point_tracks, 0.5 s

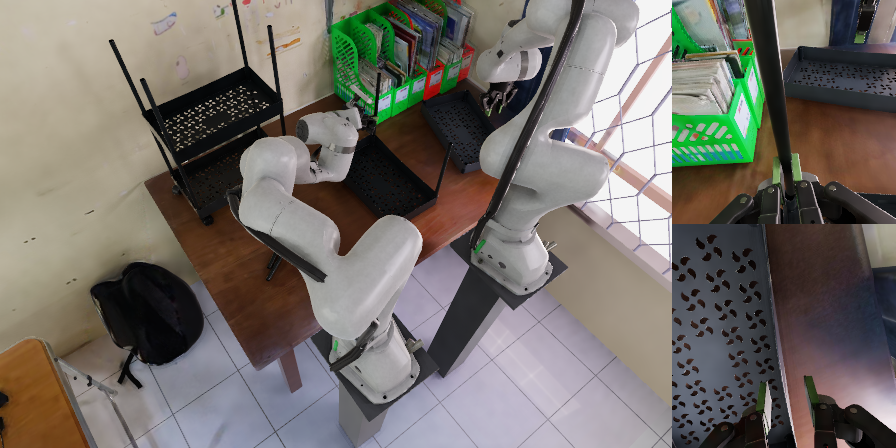R 565 -408 1633, 6 55 84, 95 -30 13, 36. L 128 -360 1552, 66 -27 70, 68 60 -42, 11. Camera 1219, -1 -56 -83
0: (501.2, 83.9, 1.533)
1: (485.9, 112.8, 1.630)
2: (500.1, 108.6, 1.637)
10: (351.0, 122.6, 1.468)
11: (376.7, 121.1, 1.546)
12: (370.1, 116.5, 1.559)

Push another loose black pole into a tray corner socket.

10: (350.2, 125.5, 1.477)
11: (374.6, 122.9, 1.557)
12: (370.5, 120.0, 1.565)
